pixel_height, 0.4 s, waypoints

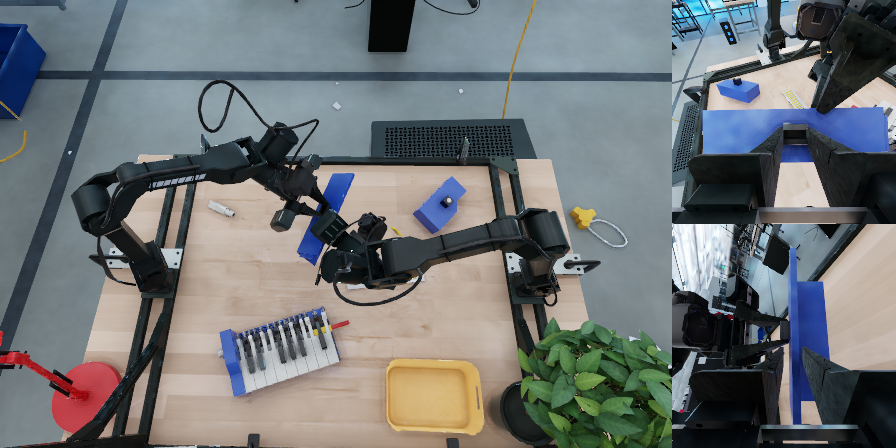R -23 820 371, -46 46 76, 53 83 -18, 21. L -45 825 418, 76 59 -28, -38 4 -92, 26. Camera 1013, -1 91 42, 100 2 0

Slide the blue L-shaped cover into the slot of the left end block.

R335232202500500500501 L322210188500500500489
